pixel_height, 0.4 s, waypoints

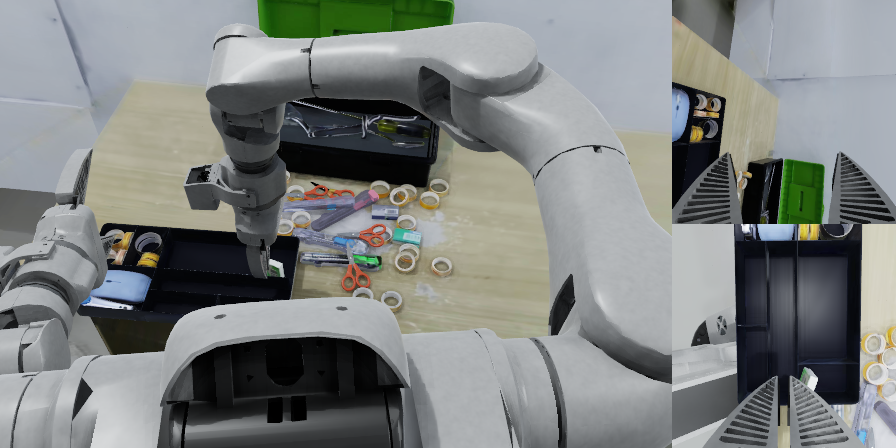R -120 817 611, -3 100 0, 10 0 99, 10. L -326 626 586, -10 36 93, -5 -93 35, 119. Camera 903, 0 76 65, 100 0 0

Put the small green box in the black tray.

R263270083500500500499
